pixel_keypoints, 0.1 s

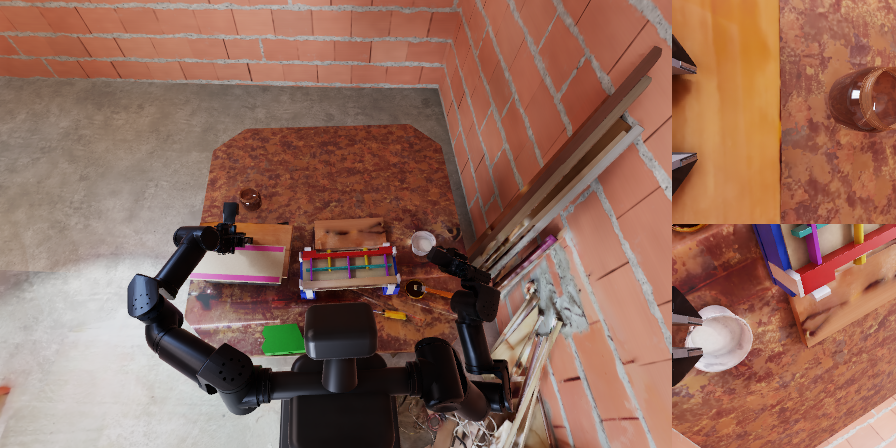R 358 103 1268, -27 -24 93, 44 -89 -10, 17. L -364 64 1374, 2 8 100, 100 4 -3, 60. Camera 1328, -1 -50 -87

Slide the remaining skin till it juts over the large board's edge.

R620561500597552500604534499 L396523497417526497394524497
